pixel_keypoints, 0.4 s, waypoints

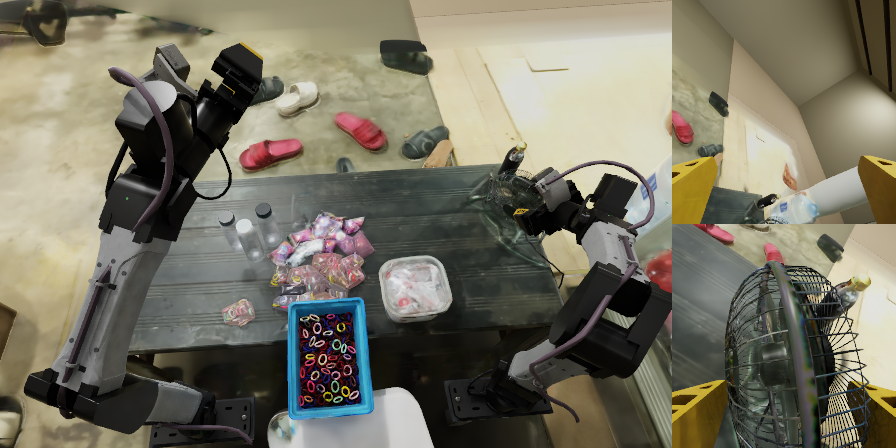R 459 -50 931, -21 -33 92, 81 -58 -2, 78. L -144 -219 601, 32 -81 49, 51 -28 -81, 93. Camera 935, -2 -52 -85

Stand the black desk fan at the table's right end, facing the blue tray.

R721493537672482529692463536 L364365498416242494391311501
